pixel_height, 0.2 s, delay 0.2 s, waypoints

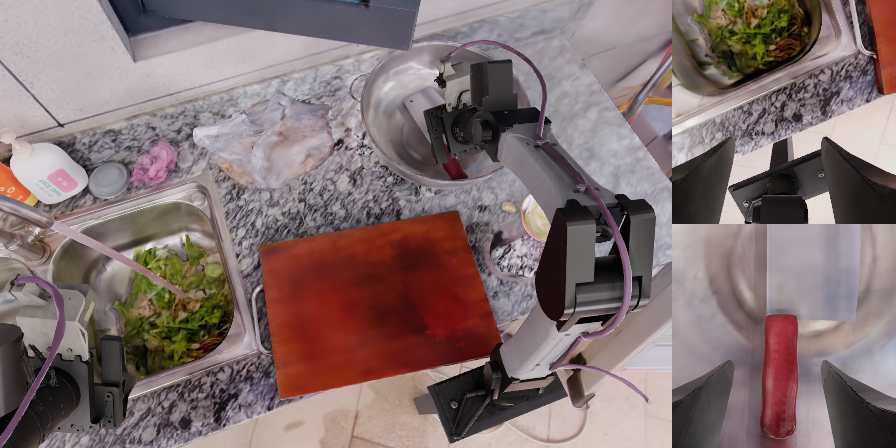R 220 762 490, -18 80 57, 94 -3 34, 65. L -285 587 49, 4 82 58, 100 1 -8, 64. Camera 859, 0 92 39, 100 0 0

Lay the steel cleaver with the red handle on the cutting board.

R445149068500500500487 L102377272501499500499
